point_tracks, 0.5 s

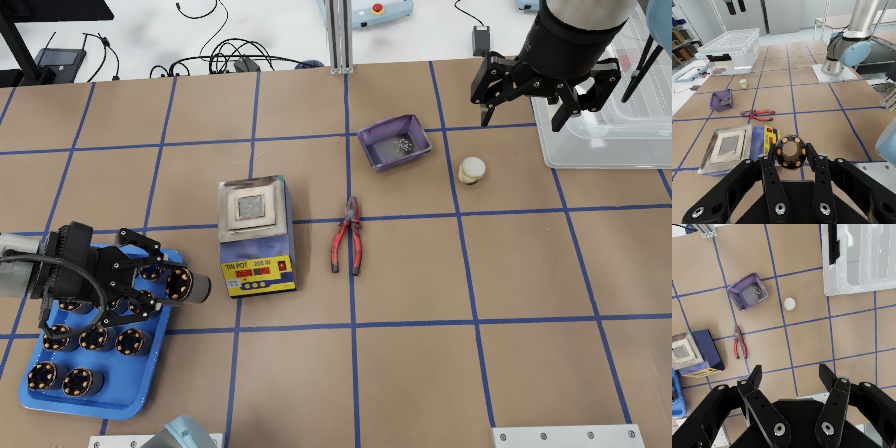R 248 -136 516, 7 41 91, 99 11 -12, 87. L -243 93 583, 76 22 61, 1 94 -35, 51. Camera 793, -6 -41 -91
0: (560.0, 51.2, 0.407)
1: (477.8, 121.0, 0.522)
2: (560.4, 127.2, 0.509)
10: (86.0, 273.6, 0.510)
11: (173.9, 307.9, 0.570)
12: (180.2, 261.9, 0.595)

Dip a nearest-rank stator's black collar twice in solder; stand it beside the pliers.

10: (92.1, 261.5, 0.497)
11: (186.6, 279.1, 0.558)
12: (187.4, 259.3, 0.571)
